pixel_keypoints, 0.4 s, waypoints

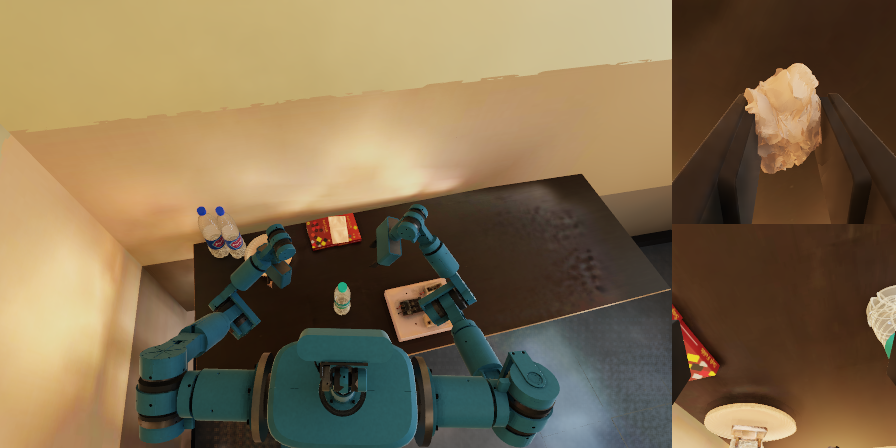R 136 113 1316, -36 49 80, -3 85 -53, 72. L -232 215 1338, -16 64 75, 69 61 -38, 19. Camera 1344, 0 -54 -84

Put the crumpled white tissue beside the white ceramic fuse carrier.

R552525500536529502537567498 L437524553443550559438547551
